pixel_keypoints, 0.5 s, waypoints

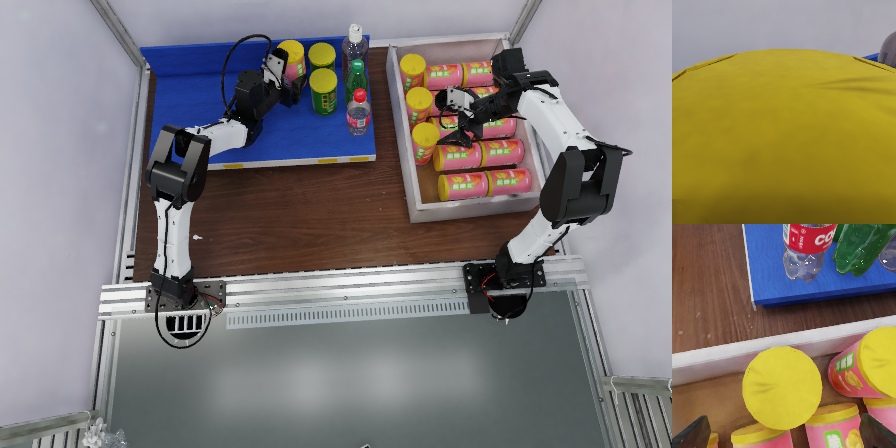R 261 -242 994, -68 13 72, 11 -96 27, 90. L -114 -407 1091, 53 -72 45, 85 50 -19, 68. Camera 1031, -1 -32 -95

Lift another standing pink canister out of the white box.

R650332511604387505605330510 L429310497467279496443260493
